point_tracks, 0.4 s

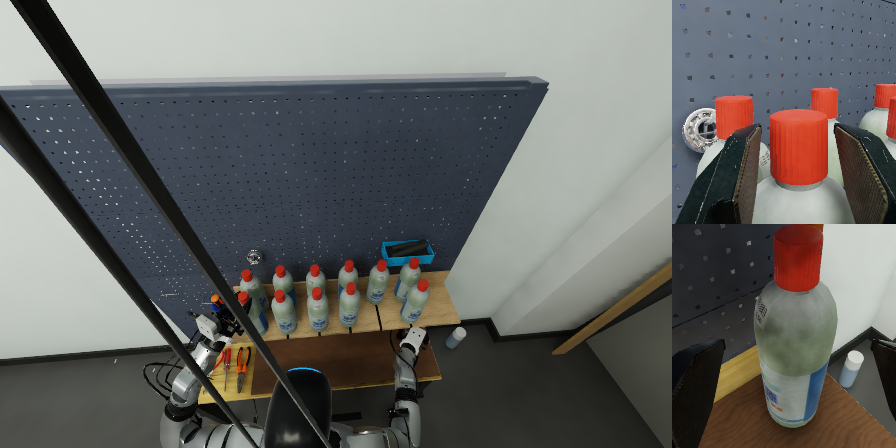R 302 389 972, 50 -37 78, 85 40 -36, 71. L -244 196 683, 46 -81 36, 87 35 -33, 35. Camera 1145, 1 -70 -72
0: (407.2, 352.1, 0.878)
1: (405.0, 321.4, 0.988)
2: (428.2, 334.5, 0.956)
10: (214.6, 342.8, 0.640)
11: (251.3, 303.2, 0.674)
12: (235.5, 293.9, 0.693)

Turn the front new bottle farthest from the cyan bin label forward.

0: (406.3, 352.5, 0.879)
1: (404.1, 322.0, 0.989)
2: (427.0, 334.6, 0.957)
10: (233.5, 348.7, 0.631)
11: (245.5, 298.4, 0.686)
12: (237.9, 298.3, 0.686)
